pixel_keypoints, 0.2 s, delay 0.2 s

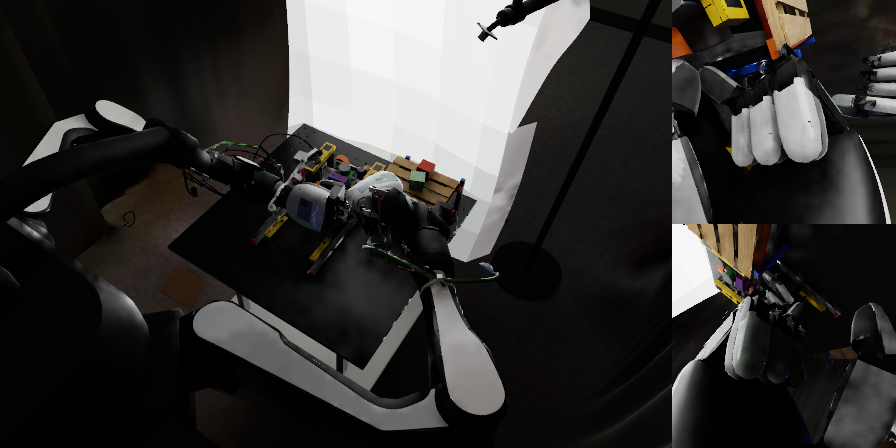R 70 28 976, -33 67 66, 27 74 -62, 50, tips 35 108 72, 37 34 78, 23 74 6, 39 72 -7, 54 70 -19. L 20 -37 1161, 51 39 77, 63 44 -64, 0, tips 36 -86 69, 35 -60 71, 19 -74 13, 34 -73 -1, 49 -73 -14. Camera 899, 0 -64 -77

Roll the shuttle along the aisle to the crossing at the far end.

R564454500532500502544546498t500499500 L478436505510475505504470505t500500500l500500500
